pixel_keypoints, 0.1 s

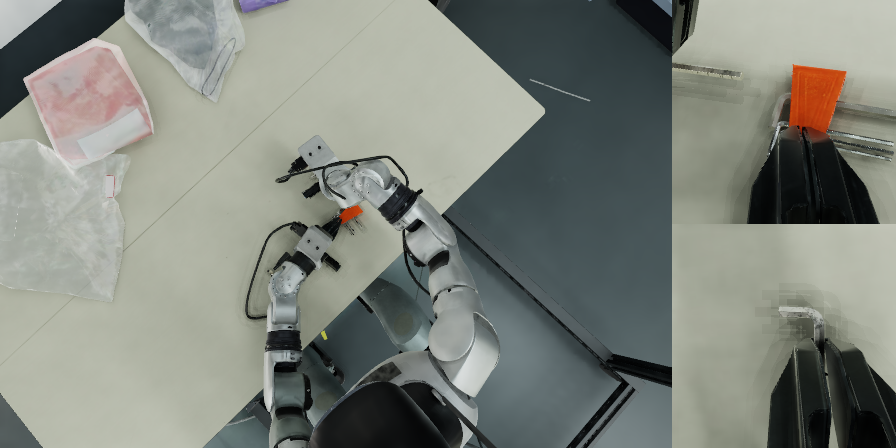R -24 -92 902, -26 -19 95, 79 -61 9, 4. L 2 -3 898, 59 -69 42, 79 61 -9, 0. Camera 900, -1 -15 -99

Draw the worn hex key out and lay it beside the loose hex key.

R503432477485429480491420480 L464562503504504506496495507
